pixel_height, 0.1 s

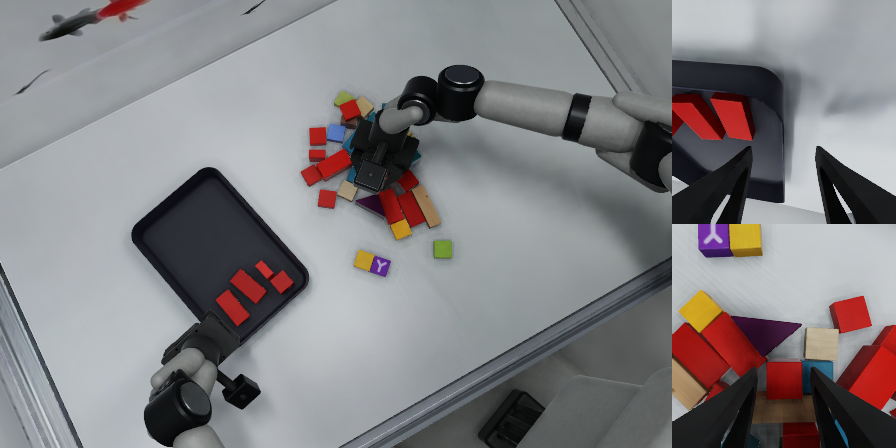R 59 1002 260, -18 87 -46, -93 0 37, 42. L -217 990 1, -13 93 35, -74 15 -66, 51. Camera 1041, 0 98 18, 100 0 0

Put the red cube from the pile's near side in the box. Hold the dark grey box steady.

R373180035501500500499 L207332044500500500492
